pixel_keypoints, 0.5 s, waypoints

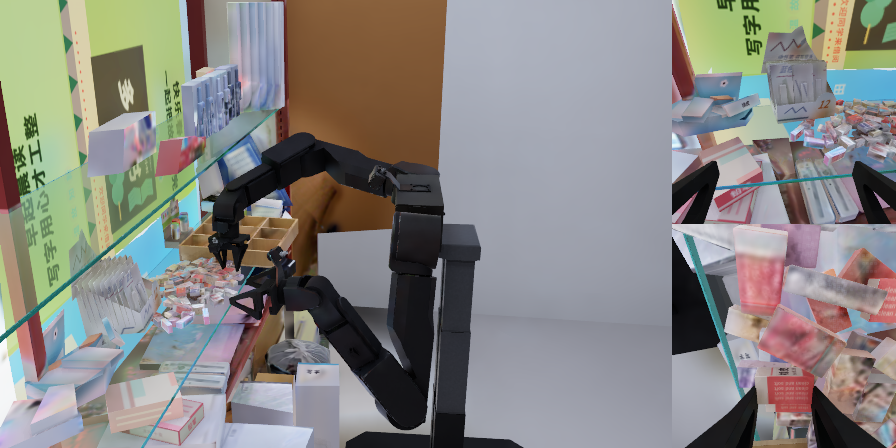R -296 120 1926, 0 96 29, -96 -9 28, 38. L -207 150 1527, -97 0 26, 24 -33 91, 99. Base. Camera 806, 0 -94 -34

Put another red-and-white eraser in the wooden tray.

R395474517406535519389533515 L459601500418584500398618500 B500500500
